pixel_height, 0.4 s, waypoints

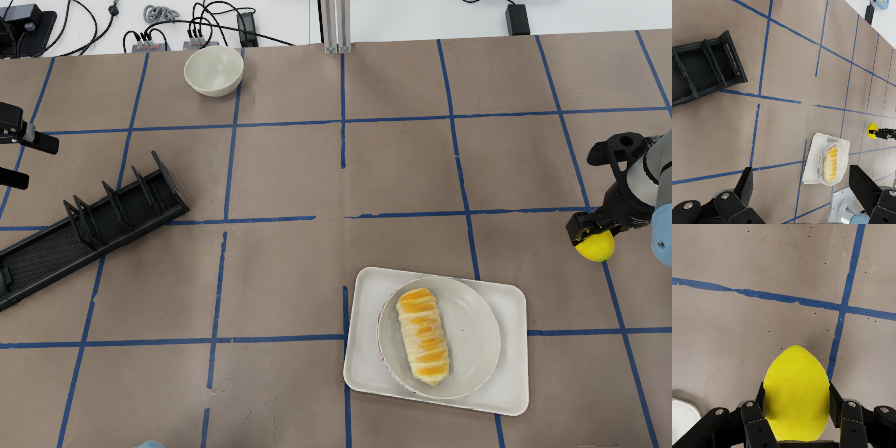R 413 712 299, 0 100 0, 98 0 17, 57. L -387 445 295, 59 80 11, 78 -60 16, 88. Camera 785, -4 91 42, 100 4 0

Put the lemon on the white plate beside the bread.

R581241148500501500460
